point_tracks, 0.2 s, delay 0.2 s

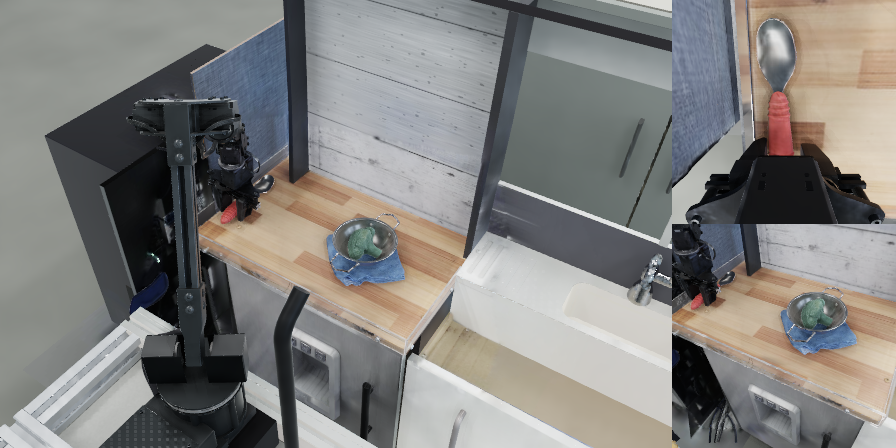R -165 -27 1056, -6 71 71, 83 43 -36, 30. Camera 708, 0 -74 -67
0: (229.9, 149.2, 0.971)
1: (222.5, 201.0, 1.065)
2: (246.1, 213.9, 1.047)

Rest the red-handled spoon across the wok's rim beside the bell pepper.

0: (224.6, 147.4, 0.974)
1: (220.8, 201.9, 1.065)
2: (244.5, 213.1, 1.046)
